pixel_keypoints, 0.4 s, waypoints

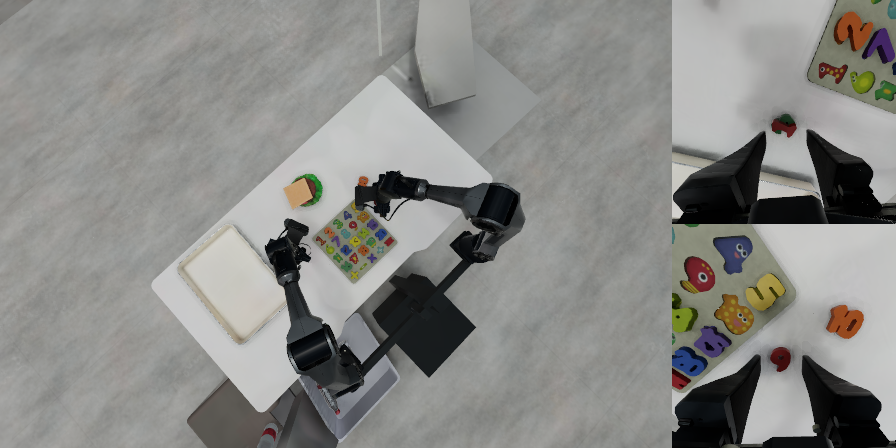R 154 -86 931, -1 11 99, -1 -99 11, 49. L -148 94 890, 0 12 99, 91 41 -5, 50. Camera 943, 0 -12 -99

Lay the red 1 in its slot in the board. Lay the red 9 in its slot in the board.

R548454512543478511543455510 L452540522466547519451536518
